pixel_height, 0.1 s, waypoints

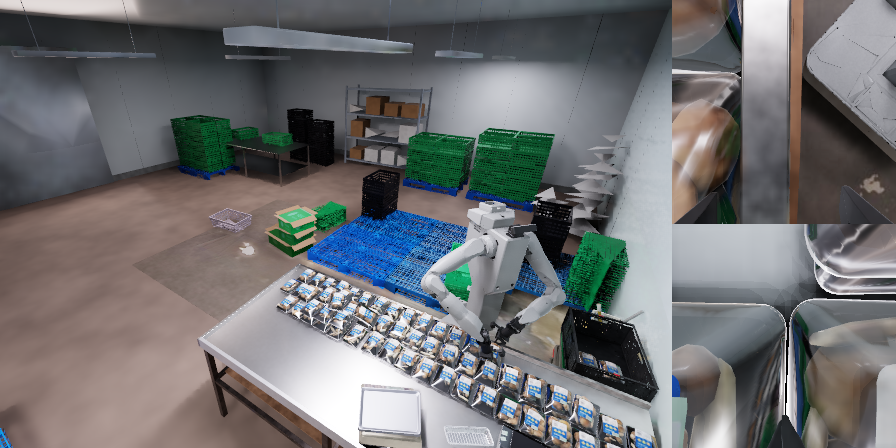R 976 1694 1401, 34 93 -16, -53 5 -84, 0. L 1089 1682 1561, -36 91 20, 54 3 84, 53. Base. Camera 1727, 0 45 89, 100 0 0

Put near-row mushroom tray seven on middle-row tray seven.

R489363025500499499500 L496341040499499500501 B500500500
